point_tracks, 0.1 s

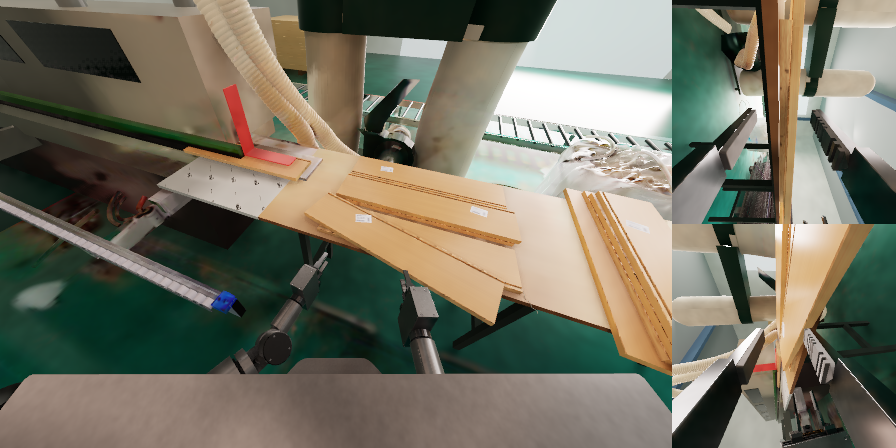R 193 155 600, 3 -62 79, -2 79 62, 34. L -38 123 722, 47 -65 59, 0 -67 -74, 46. Base. Camera 630, 1 -67 -74
0: (415.9, 320.8, 0.506)
1: (406.7, 273.0, 0.583)
2: (402.6, 285.0, 0.617)
10: (304.9, 289.9, 0.651)
11: (324.5, 254.8, 0.698)
12: (325.1, 265.5, 0.746)
base: (0.000, 0.000, 0.000)

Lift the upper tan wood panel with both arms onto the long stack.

0: (416.0, 320.7, 0.506)
1: (406.7, 273.0, 0.584)
2: (402.7, 284.8, 0.616)
10: (304.9, 290.0, 0.651)
11: (324.5, 254.9, 0.698)
12: (325.2, 265.5, 0.746)
base: (0.008, 0.006, 0.010)
